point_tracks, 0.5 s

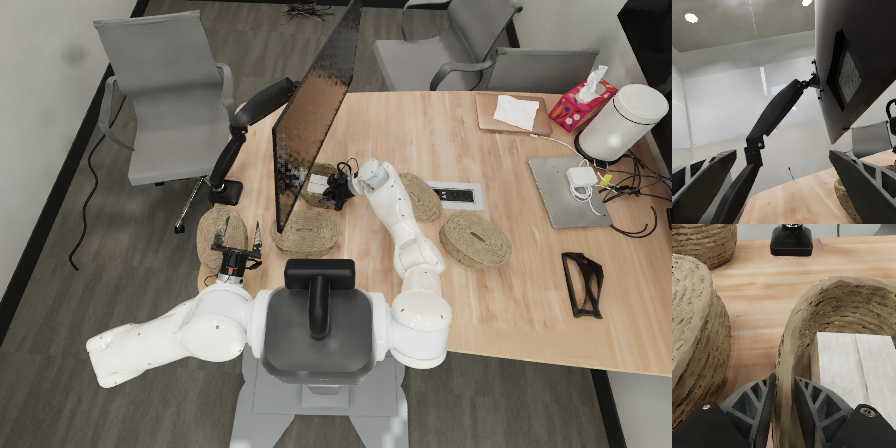R -43 -88 1327, -71 24 66, 12 -88 46, 13. L -281 -3 1122, 21 -97 10, 96 22 19, 79. Camera 1204, 1 -46 -89
0: (348.5, 189.0, 1.248)
1: (323.2, 203.2, 1.319)
2: (324.5, 195.4, 1.334)
10: (233.5, 262.0, 1.110)
11: (259.2, 226.5, 1.131)
12: (226.1, 219.2, 1.112)

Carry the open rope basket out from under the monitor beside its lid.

0: (356.5, 191.9, 1.221)
1: (330.8, 200.5, 1.302)
2: (332.6, 195.9, 1.311)
